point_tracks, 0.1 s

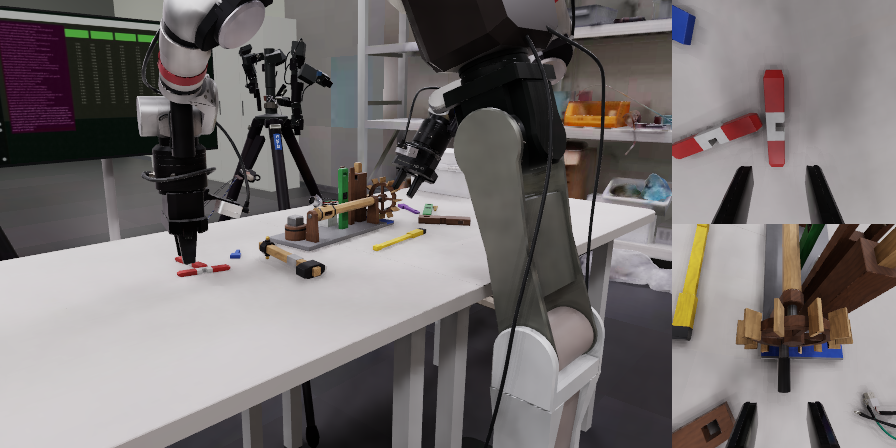R 172 -86 1360, -50 86 -8, -74 -38 56, 37. L -270 52 953, 0 97 24, 44 22 -87, 39. Camera 316, 0 -97 -24
0: (426.2, 150.3, 1.370)
1: (412.3, 194.1, 1.344)
2: (394.3, 186.4, 1.376)
10: (180.3, 186.8, 0.923)
11: (188.2, 257.5, 0.927)
12: (181.7, 248.7, 0.978)

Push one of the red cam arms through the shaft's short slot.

0: (426.2, 150.3, 1.370)
1: (412.3, 194.1, 1.344)
2: (394.4, 186.5, 1.375)
10: (180.5, 186.6, 0.925)
11: (188.4, 257.3, 0.929)
12: (181.8, 248.2, 0.981)
